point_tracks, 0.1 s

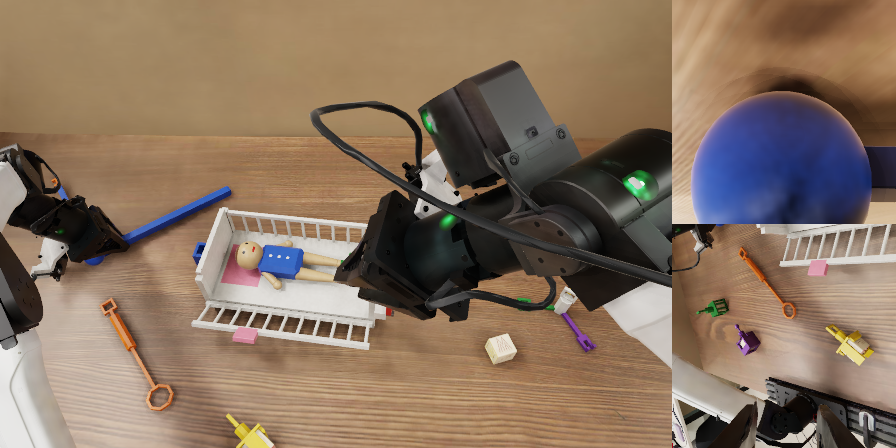R 19 51 445, -61 30 73, 74 54 40, 26. L -379 33 852, 41 31 86, -58 -63 51, 14. Camera 703, -4 -60 -80
0: (462.0, 243.7, 0.357)
1: (337.8, 267.0, 0.435)
2: (374.6, 292.1, 0.454)
10: (57.4, 220.7, 0.750)
11: (115.8, 236.4, 0.861)
12: (122.8, 249.0, 0.844)

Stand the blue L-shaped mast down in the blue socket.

0: (462.0, 243.8, 0.357)
1: (338.0, 267.3, 0.436)
2: (374.5, 292.2, 0.454)
10: (57.0, 220.0, 0.750)
11: (116.7, 237.7, 0.858)
12: (121.1, 245.6, 0.847)
